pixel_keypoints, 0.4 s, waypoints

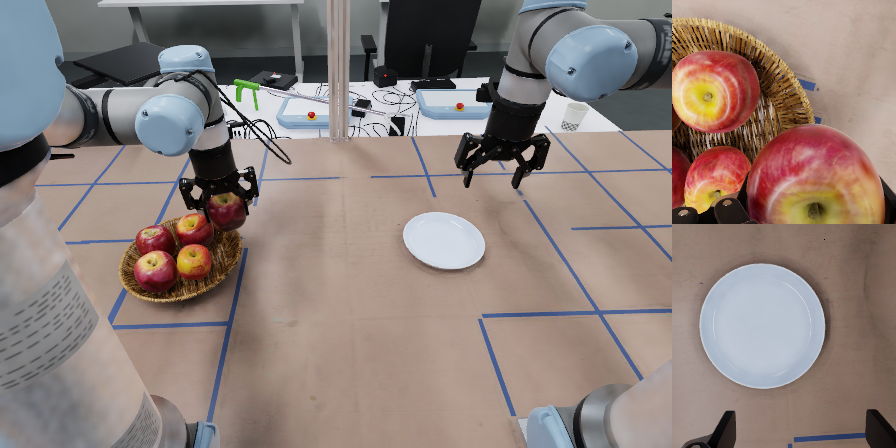R 292 -72 695, 0 74 68, 100 3 -4, 88. L -225 -18 764, 1 74 67, 96 -20 21, 75. Camera 625, -1 -74 -68

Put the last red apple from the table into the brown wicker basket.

R672358500623442499683445499 L371432523398497515371505526
